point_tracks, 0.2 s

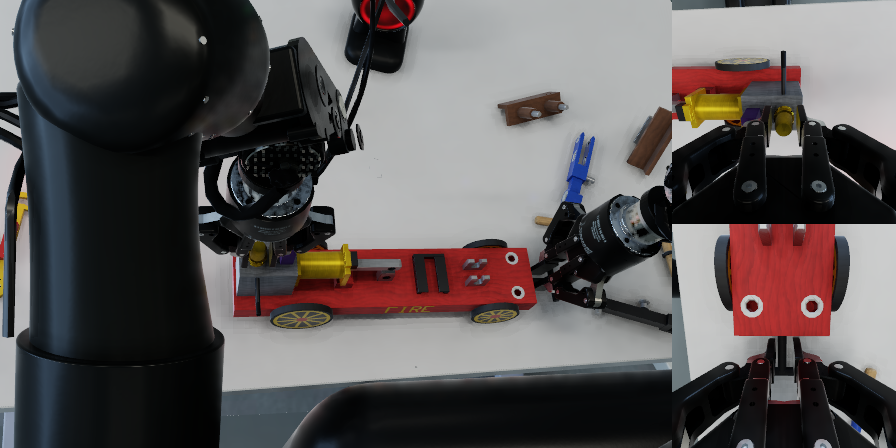R 253 66 962, -41 40 82, -8 -91 40, 18. L -80 32 802, -16 42 89, -99 0 -17, 26. Camera 883, 16 -42 -89
0: (608.5, 240.0, 0.863)
1: (544.0, 291.8, 0.954)
2: (538.2, 263.2, 0.969)
10: (268.0, 203.0, 0.694)
11: (236.4, 254.9, 0.798)
12: (281.0, 254.6, 0.806)

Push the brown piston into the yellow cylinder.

0: (609.0, 240.7, 0.863)
1: (544.6, 293.8, 0.953)
2: (538.5, 263.0, 0.970)
10: (267.7, 203.0, 0.694)
11: (234.4, 254.8, 0.797)
12: (282.1, 254.6, 0.806)
